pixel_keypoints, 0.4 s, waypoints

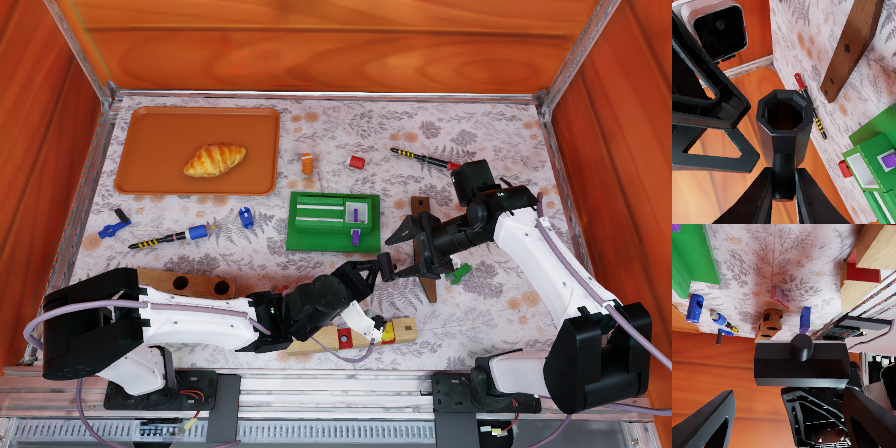R 108 61 852, -79 36 50, 16 91 -39, 61. L 66 80 857, 66 -41 63, -45 45 77, 11. Camera 957, 3 -48 -88

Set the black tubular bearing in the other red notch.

R650501464581508468592568478 L495628463526588484534582498
